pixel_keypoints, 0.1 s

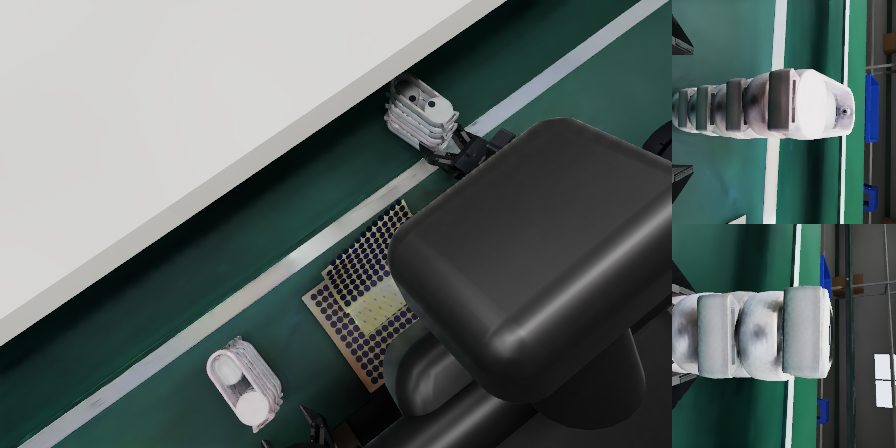R 200 -180 950, -74 -56 37, 65 -74 15, 54. L -90 355 809, -58 -57 58, 75 -65 12, 80. Camera 945, 0 -17 -99

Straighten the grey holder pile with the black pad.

R645414502581396499610345503 L488876500472768501427831500
